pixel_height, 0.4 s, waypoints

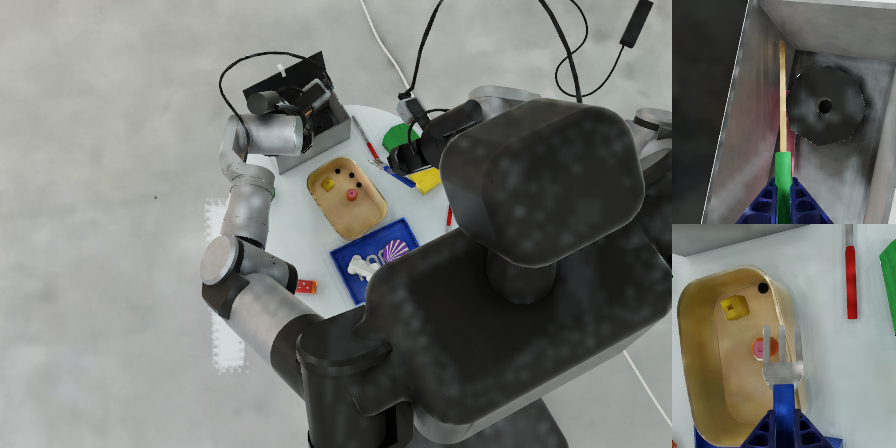R 111 1238 469, -49 86 13, 82 40 40, 12. L -81 1278 587, 18 85 50, 66 27 -70, 9. Camera 1377, 0 96 28, 100 0 0

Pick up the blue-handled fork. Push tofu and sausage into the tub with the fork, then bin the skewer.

R392172135504497500488 L297125086500500500491
